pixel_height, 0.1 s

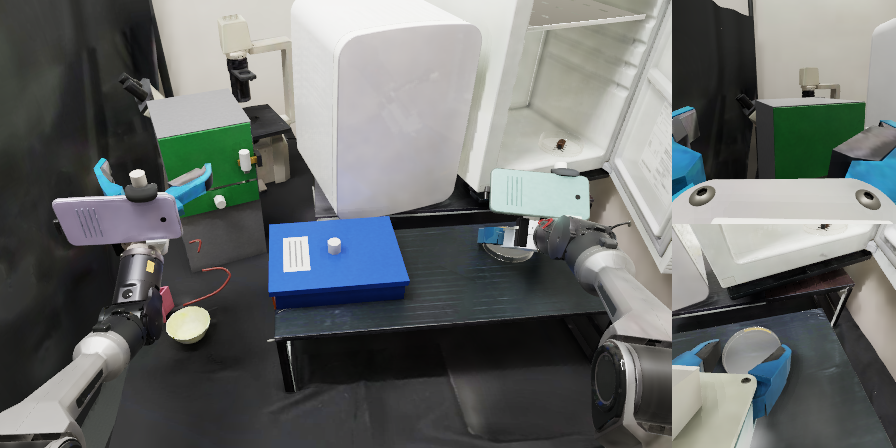R 326 579 698, 11 59 80, 99 0 -14, 88. L -307 412 714, -7 -28 96, 100 2 8, 135. Camera 744, 0 61 79, 100 1 0

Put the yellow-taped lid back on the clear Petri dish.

R510240168500500500496 L158162332500500500500
